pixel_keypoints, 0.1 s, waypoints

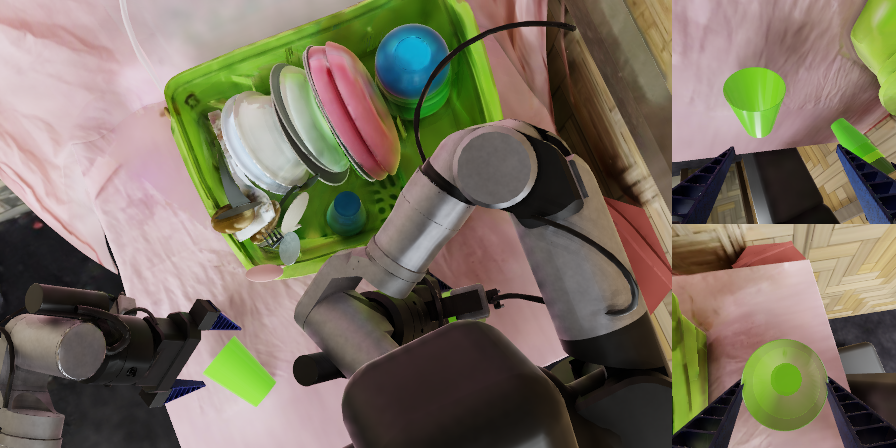R 170 131 1101, 61 0 79, 25 95 -19, 76. L -174 191 1135, 55 15 82, 53 -82 -21, 103. Camera 1278, 0 -22 -97

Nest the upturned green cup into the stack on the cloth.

R574652501608577503632702498 L327683501405647510353745500
